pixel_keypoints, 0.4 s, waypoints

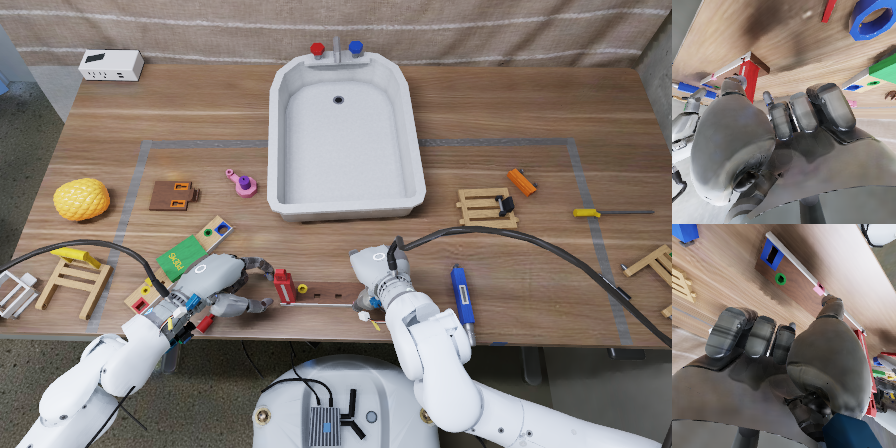R 47 120 824, 2 44 90, -2 90 -44, 62, tips -57 -127 235, -53 -200 236, -20 -142 134, 1 -143 131, 21 -149 123. L -127 124 817, 52 36 77, 1 -91 42, 34, tips -67 144 220, -66 187 220, -32 149 122, -11 151 120, 9 156 112. Camera 845, -1 -46 -89

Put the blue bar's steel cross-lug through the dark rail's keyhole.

R591609444580580451596638476t500499500i500501500 L387572500434576501432621499t500501500i500499500
